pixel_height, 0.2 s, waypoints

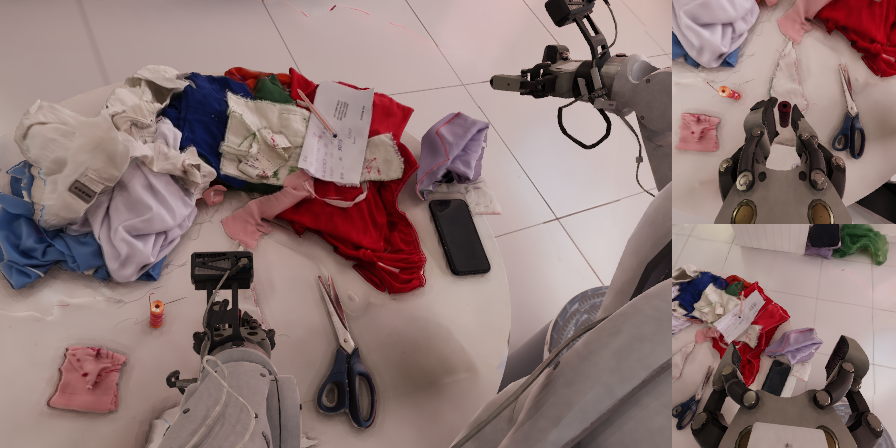R 443 525 673, -48 60 64, 80 1 60, 121. L 72 716 294, 0 73 69, 98 -13 13, 16. Camera 822, 24 81 53, 96 -28 0

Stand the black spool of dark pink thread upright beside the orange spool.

L211329104513504503485
